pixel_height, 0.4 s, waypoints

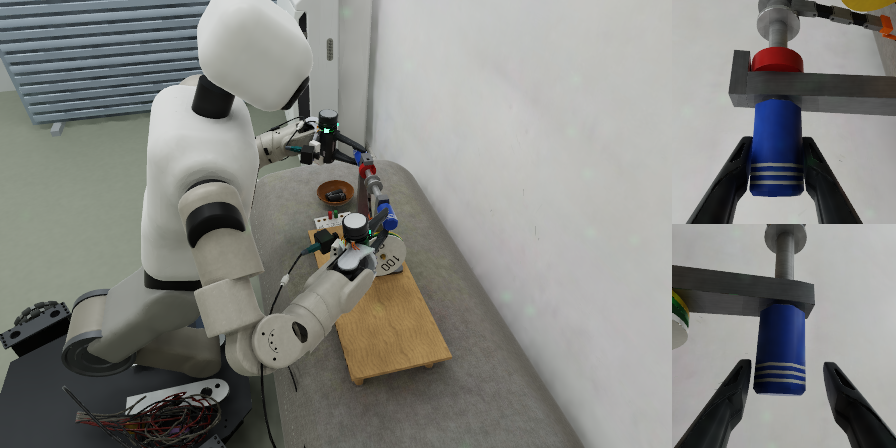R 90 567 651, 48 -5 88, -8 -100 -1, 44. L 55 567 879, 78 5 -62, -7 100 -2, 29. Camera 827, 0 66 75, 100 0 0

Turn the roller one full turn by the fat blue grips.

R386222260502500492501 L360156261497500515471
